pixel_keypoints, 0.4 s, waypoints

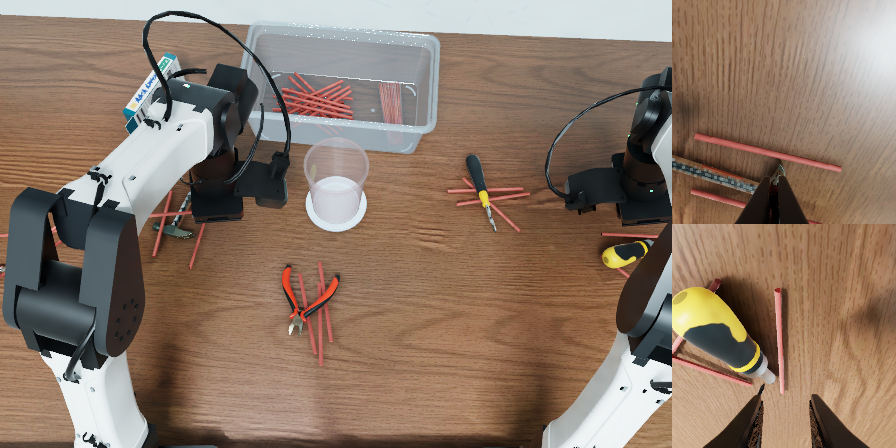R 441 -19 860, 33 40 85, 5 -91 41, 24. L -170 -21 860, -11 42 90, 13 91 -40, 4. Camera 858, 0 -40 -91

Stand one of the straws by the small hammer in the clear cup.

R808423500800499501795463499 L339361354377434381375414378
